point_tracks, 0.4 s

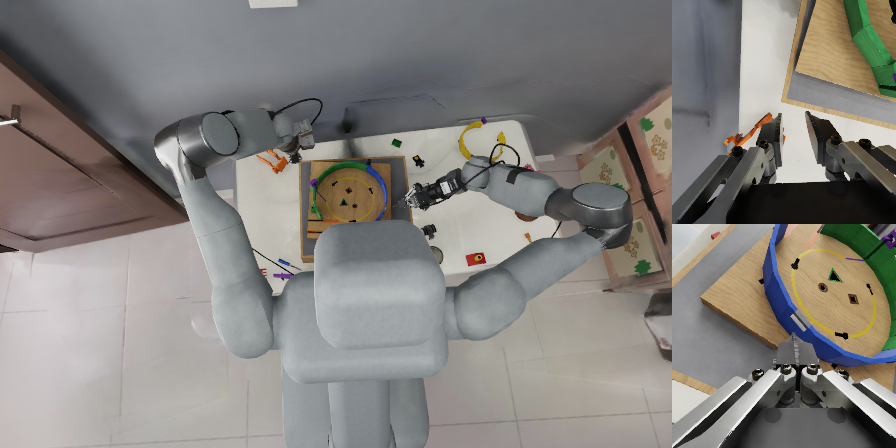R 199 -61 1249, -71 25 66, -40 -91 -8, 0. L -135 -231 1282, 6 10 99, 32 94 -11, 22. Camera 1316, 0 -31 -95
0: (425.4, 195.2, 1.170)
1: (395.8, 208.7, 1.250)
2: (393.5, 203.3, 1.248)
10: (291.0, 147.3, 1.163)
11: (299.1, 163.2, 1.280)
12: (295.4, 152.2, 1.284)

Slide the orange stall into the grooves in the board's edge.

0: (429.3, 194.4, 1.164)
1: (399.5, 208.2, 1.244)
2: (397.2, 202.7, 1.242)
10: (279.4, 139.7, 1.181)
11: (285.0, 156.5, 1.299)
12: (284.6, 144.7, 1.303)
